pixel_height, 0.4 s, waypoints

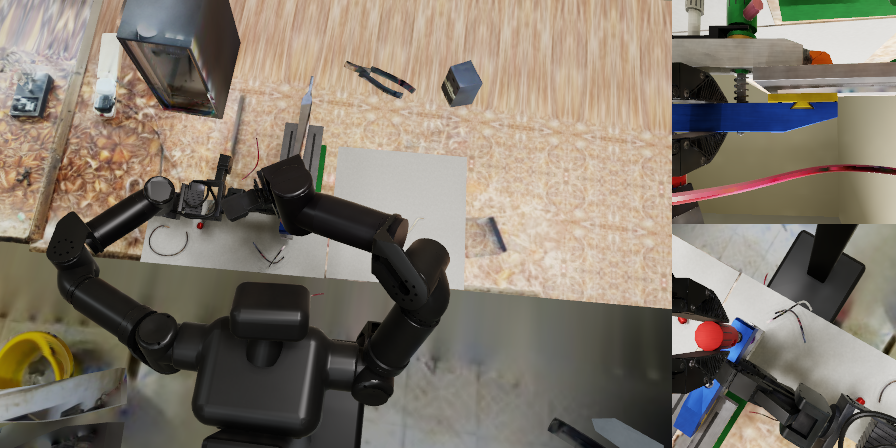R -121 1219 374, -4 100 0, -41 -2 91, 29. L -121 1299 419, 100 2 -9, 2 -100 -1, 26. Camera 1445, 0 96 28, 100 0 0

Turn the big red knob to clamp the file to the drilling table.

R285215225498581499471 L289208146499502500474
